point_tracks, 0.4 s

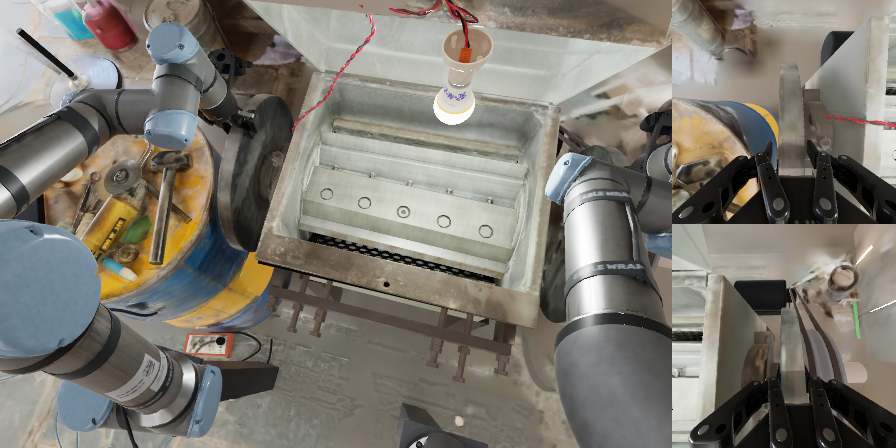R 570 -78 808, 18 8 98, 96 21 -20, 34. L -225 -219 949, 14 24 96, 96 20 -19, 57. Camera 891, -12 -33 -94
0: (654.7, 173.3, 0.691)
1: (604.6, 182.8, 0.813)
2: (634.2, 187.9, 0.803)
10: (219.3, 104.7, 0.833)
11: (255.7, 134.0, 0.941)
12: (225.8, 128.9, 0.956)

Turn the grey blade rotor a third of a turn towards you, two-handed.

0: (654.1, 192.8, 0.680)
1: (614.1, 194.3, 0.799)
2: (625.2, 196.2, 0.795)
10: (230.4, 84.4, 0.856)
11: (261.8, 123.1, 0.958)
12: (232.2, 118.1, 0.973)
